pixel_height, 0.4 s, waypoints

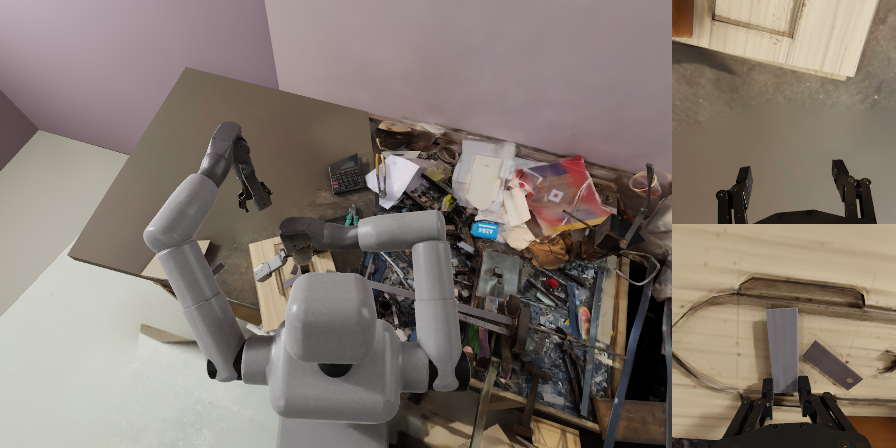R -95 1113 425, 0 100 1, -43 -1 90, 22. L -249 1033 637, 7 99 -12, -84 0 -54, 71. Camera 1155, 0 88 48, 100 0 0

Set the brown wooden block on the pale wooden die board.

R305276033500500500478 L257203122500500500501
